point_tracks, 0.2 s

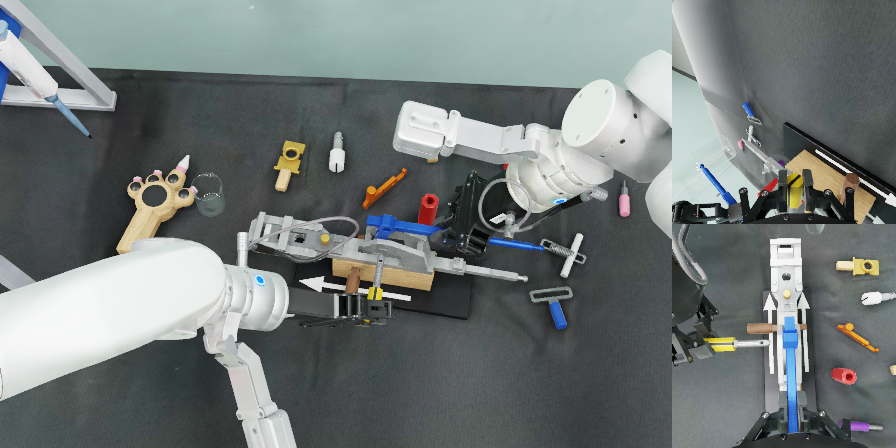R 117 7 898, -48 32 82, 18 -87 45, 9. L 34 99 896, 72 17 67, -69 19 69, 14. Camera 955, 0 -45 -89
0: (518.2, 190.9, 0.801)
1: (442.9, 242.0, 0.892)
2: (446.2, 218.5, 0.905)
10: (282.5, 304.1, 0.816)
11: (356.5, 318.0, 0.908)
12: (379.6, 314.3, 0.884)

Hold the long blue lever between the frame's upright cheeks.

0: (516.9, 193.6, 0.806)
1: (442.7, 240.7, 0.899)
2: (445.1, 224.4, 0.908)
10: (282.4, 304.2, 0.816)
11: (361.3, 317.2, 0.903)
12: (374.7, 315.0, 0.889)
